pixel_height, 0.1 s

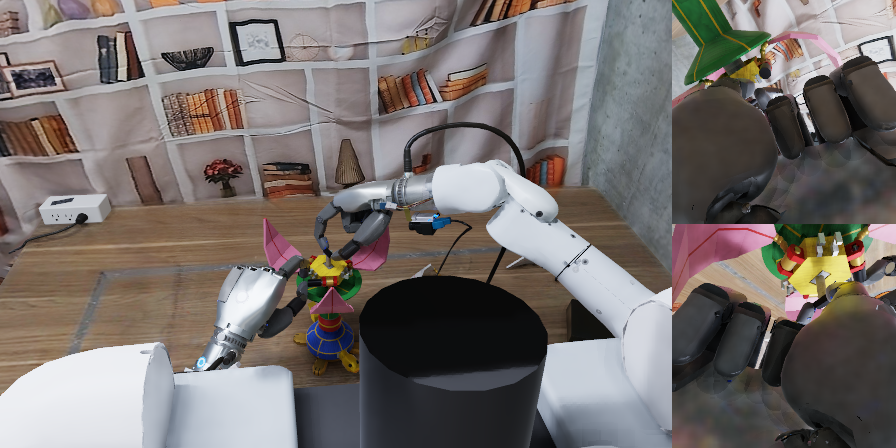R -11 582 710, -43 87 -25, 51 0 -86, 17, tips -30 -158 224, -27 -183 226, -7 -148 128, 12 -151 122, 32 -151 116. L -48 608 675, 51 40 76, -12 -84 53, 4, tips -35 160 224, -36 171 225, -12 147 136, 10 150 133, 29 151 125. Camera 813, 0 59 81, 100 0 0

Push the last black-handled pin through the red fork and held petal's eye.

R329253231500500500483t500500500 L310279204500500500499r500500500
